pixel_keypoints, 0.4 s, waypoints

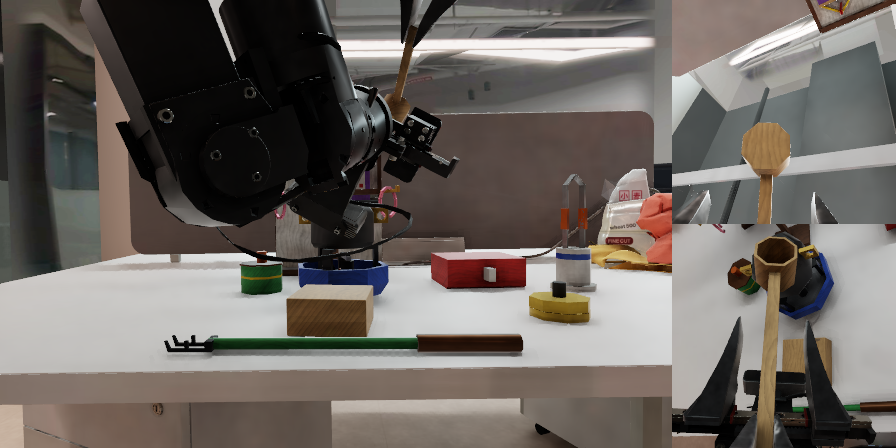R 67 -166 356, -29 70 66, 86 49 -14, 7. L 45 -108 422, 33 -30 90, -86 -49 15, 50. Camera 118, -2 -100 -3

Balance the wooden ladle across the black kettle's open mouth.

R653070497569200497589216500 L491369503507314495566377499
